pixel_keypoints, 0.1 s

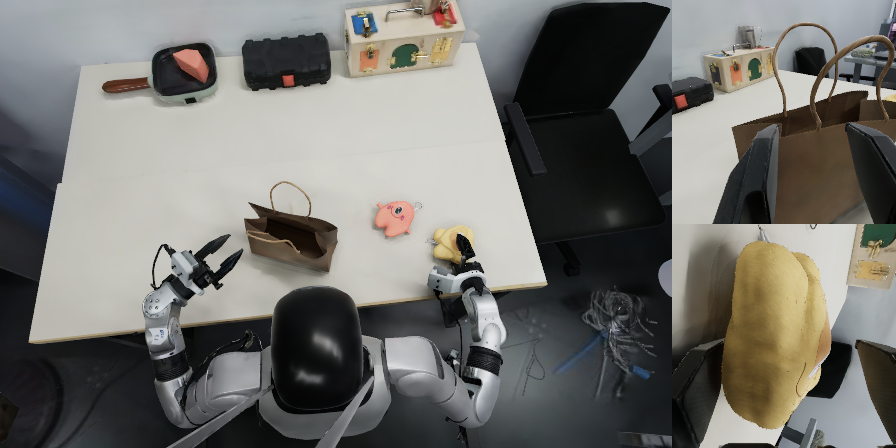R 285 59 982, -9 -67 74, -4 -74 -68, 71. L -206 43 827, 74 -65 19, 68 68 -29, 36. Camera 976, -1 -38 -93

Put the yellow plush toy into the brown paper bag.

R635593507616553505621516511 L348594500406549499387516501
